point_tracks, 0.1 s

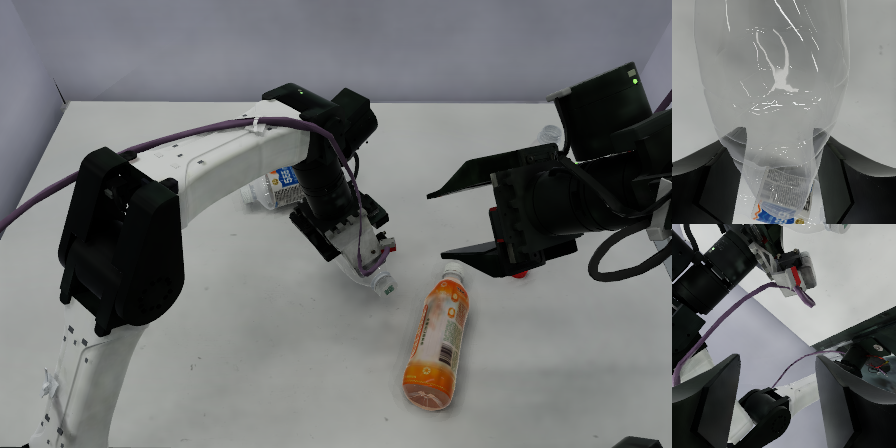R 118 -2 527, -44 10 90, 22 97 0, 56. L 3 13 790, 28 64 71, -81 55 -18, 51. Camera 709, 0 -63 -78
0: (547.9, 206.9, 0.419)
1: (444.4, 185.1, 0.526)
2: (461.2, 258.7, 0.527)
10: (313.1, 176.2, 0.704)
11: (318.6, 245.8, 0.783)
12: (356.8, 219.7, 0.796)

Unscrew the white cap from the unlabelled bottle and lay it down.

0: (537.4, 202.6, 0.427)
1: (434.5, 182.8, 0.532)
2: (451.4, 256.7, 0.532)
10: (297.8, 172.5, 0.683)
11: (337.4, 233.4, 0.756)
12: (351.3, 217.6, 0.761)
